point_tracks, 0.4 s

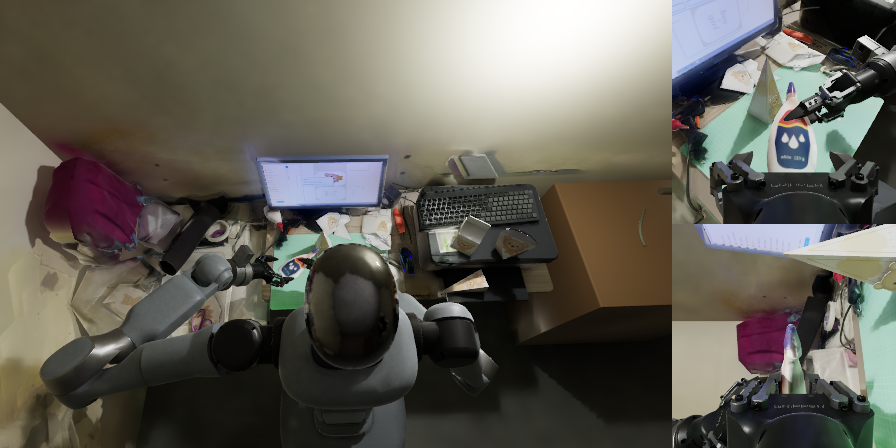R -120 130 1268, -94 -27 21, 6 49 87, 28. L -169 149 1227, 55 5 83, 63 63 -46, 91. Camera 1406, 0 -47 -88
0: (334.0, 271.6, 1.243)
1: (300.5, 258.6, 1.248)
2: (302.4, 264.1, 1.289)
10: (259.6, 270.6, 1.127)
11: (295.3, 280.1, 1.202)
12: (276.4, 257.4, 1.253)

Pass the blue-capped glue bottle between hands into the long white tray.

0: (334.0, 271.6, 1.243)
1: (300.7, 259.6, 1.255)
2: (302.0, 263.3, 1.282)
10: (267.8, 271.0, 1.158)
11: (302.1, 280.6, 1.232)
12: (283.4, 258.2, 1.283)
